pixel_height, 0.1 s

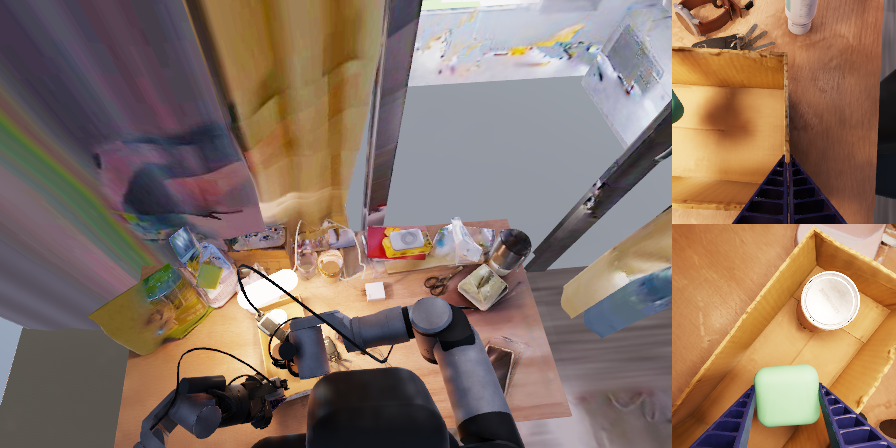R -150 1147 272, -34 91 24, 59 1 81, 54. L -158 1170 145, 62 76 19, 30 0 -95, 3. Camera 1235, -2 87 49, 100 2 0

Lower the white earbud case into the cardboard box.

R285345073502483502496 L283398066500500500497
